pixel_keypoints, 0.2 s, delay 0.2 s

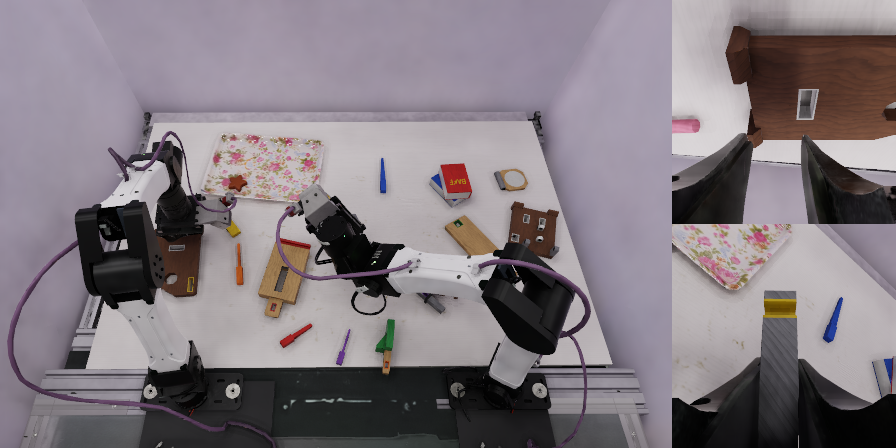R 1 -22 952, -24 -62 74, 80 -56 -22, 18. L -374 16 1038, -1 48 88, 8 87 -48, 38. Camera 952, 0 -53 -85

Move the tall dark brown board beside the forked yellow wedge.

R510529514498472507508469514 L323469499339525500341496497
